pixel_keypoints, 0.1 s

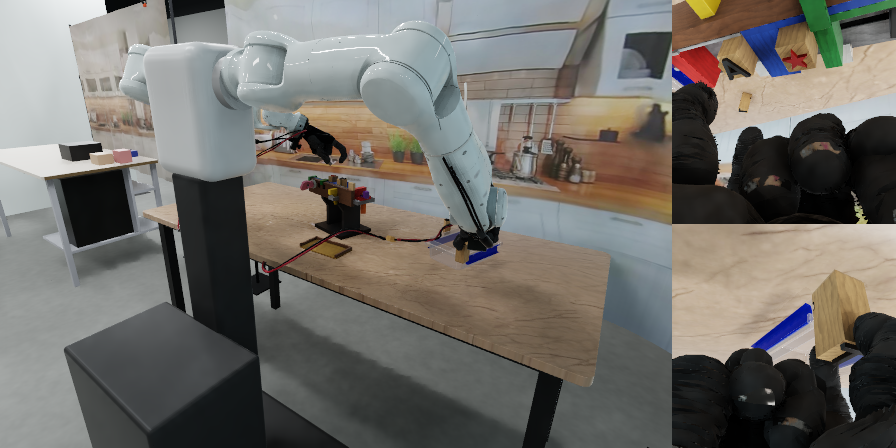R 320 52 944, -30 68 67, -75 26 -60, 23, tips -7 -131 193, -10 -167 191, 6 -121 124, 17 -127 123, 27 -118 106. L -4 -206 1262, 40 91 -13, 76 -26 60, 34, tips -9 115 197, -14 162 201, 3 115 136, 20 117 137, 34 114 113. Camera 485, 0 -94 -34

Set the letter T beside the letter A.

R655459483631509481626514496i500500500m500500500r500500500 L482363499505406498490409490t495497501i497505501m500500500l500500500
